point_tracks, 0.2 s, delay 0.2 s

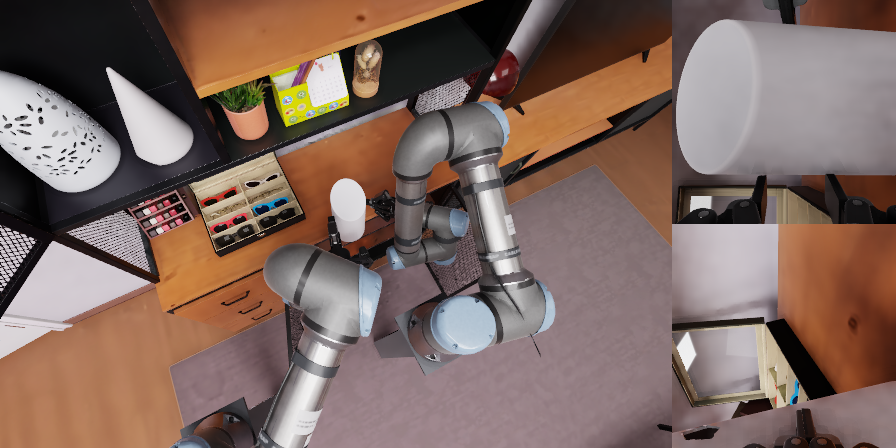R 102 -75 1088, -84 -24 48, 22 67 71, 0. L -11 -2 1056, -14 -80 58, 12 57 81, 44. Camera 644, 0 -39 -92
0: (400.2, 209.4, 1.030)
1: (366.1, 199.5, 1.081)
2: (367.0, 203.8, 1.095)
10: (337.7, 255.1, 0.986)
11: (333.8, 228.9, 1.081)
12: (331.2, 217.6, 1.030)

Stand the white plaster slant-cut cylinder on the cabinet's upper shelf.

0: (408.5, 215.5, 1.018)
1: (373.6, 206.5, 1.072)
2: (374.5, 211.0, 1.086)
10: (346.4, 261.1, 0.971)
11: (342.6, 235.4, 1.071)
12: (340.1, 223.5, 1.021)
